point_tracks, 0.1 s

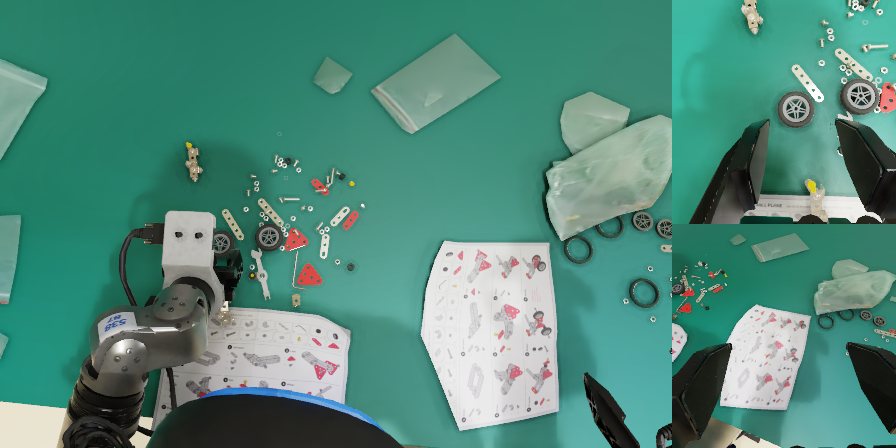R 263 130 498, -24 -59 77, 97 -23 13, 82. L -148 36 690, 3 -39 92, 100 4 -1, 47. Camera 723, 0 -28 -96
0: (746.6, 506.2, 0.406)
1: (584.5, 387.8, 0.491)
2: (689.1, 357.6, 0.504)
10: (187.2, 305.2, 0.580)
11: (241.3, 254.9, 0.690)
12: (186.4, 252.6, 0.691)

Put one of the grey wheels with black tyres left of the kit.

10: (189.0, 293.6, 0.597)
11: (241.2, 246.6, 0.707)
12: (188.7, 244.3, 0.708)
